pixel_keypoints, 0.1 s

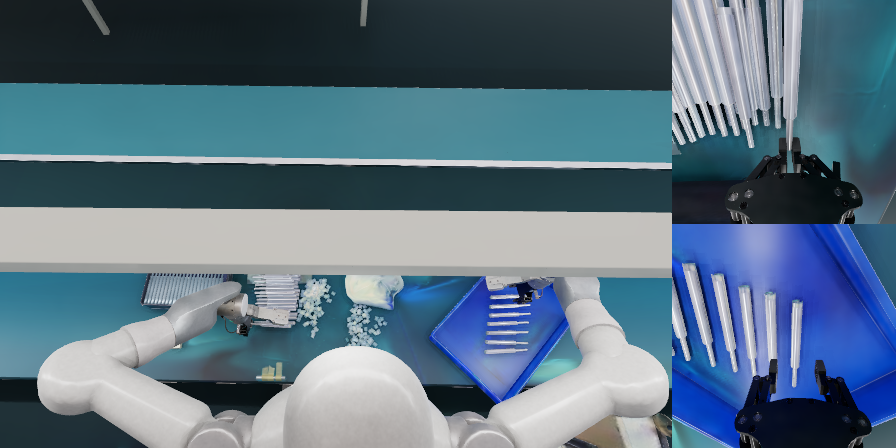R 574 218 1200, 0 43 90, -5 -90 43, 40. L -274 315 1189, 0 43 90, -5 90 -43, 5. Camera 1244, 0 -43 -90

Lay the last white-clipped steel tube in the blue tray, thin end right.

R697585497682618495677586499 L406636500413652502414644498
